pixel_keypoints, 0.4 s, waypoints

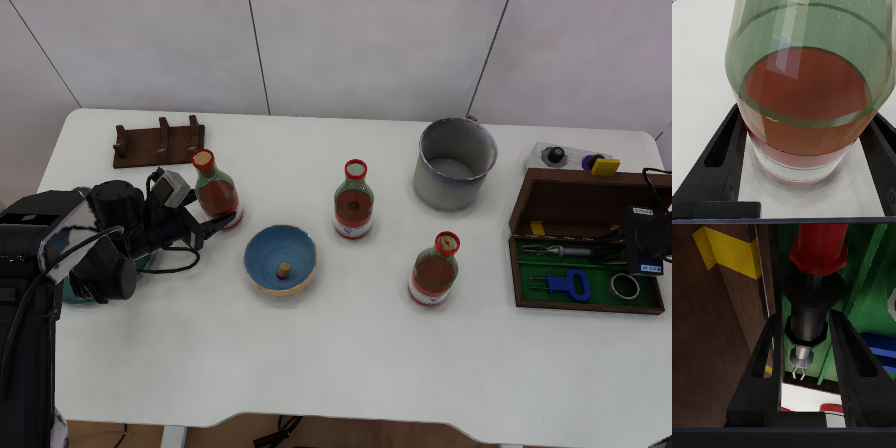R 454 44 836, -28 25 93, -4 96 -27, 30. L -205 -35 865, 70 -40 60, 67 65 -35, 66. Camera 790, 0 -48 -88

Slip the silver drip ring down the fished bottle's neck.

R849510442778511449783553454 L314491474386461486370440473
